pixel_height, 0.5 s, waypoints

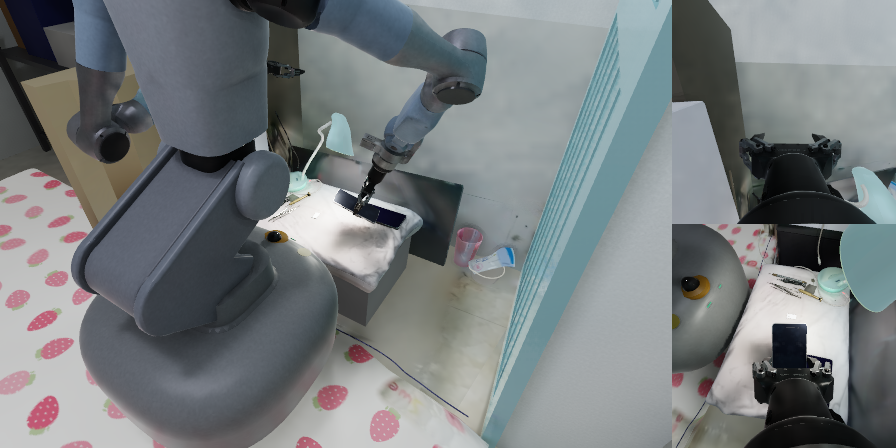R 75 752 1026, -36 93 11, 28 0 96, 77. L -135 409 1311, 63 24 74, 76 0 -65, 104. Camera 905, 0 63 78, 100 -1 0

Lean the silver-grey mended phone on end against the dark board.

R368199162511562518485
